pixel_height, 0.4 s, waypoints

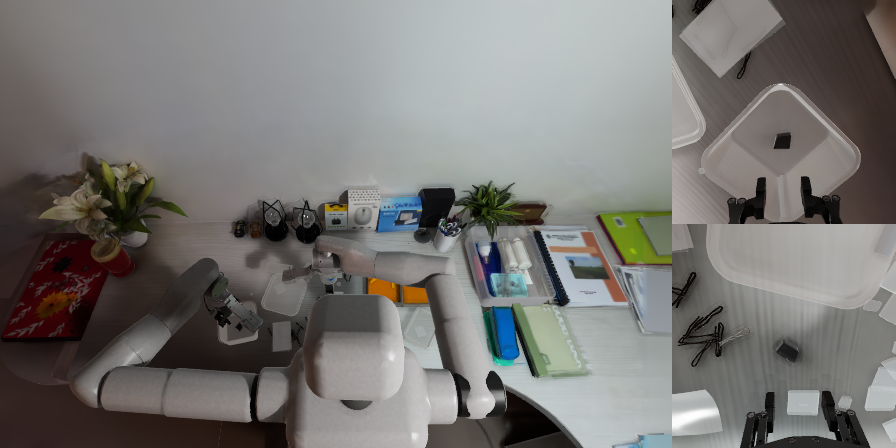R -24 1189 535, 2 100 1, 1 -1 100, 46. L -339 1139 436, 0 100 0, -55 0 -84, 34. Camera 1234, 0 82 57, 100 0 0

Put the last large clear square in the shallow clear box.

R339291049499500503500 L232316095500500500501
